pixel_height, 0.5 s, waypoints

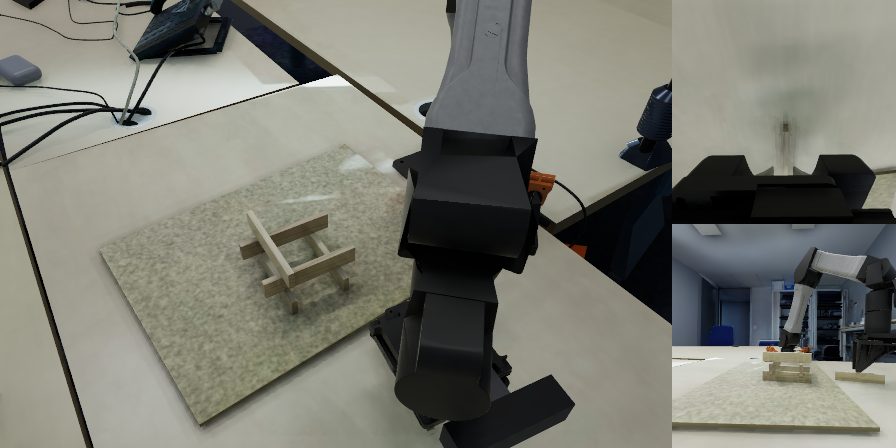R 64 457 292, 1 100 3, -92 2 -40, 29. Camera 496, -1 68 73, 100 1 0

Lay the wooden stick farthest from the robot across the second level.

R403372017498500501501
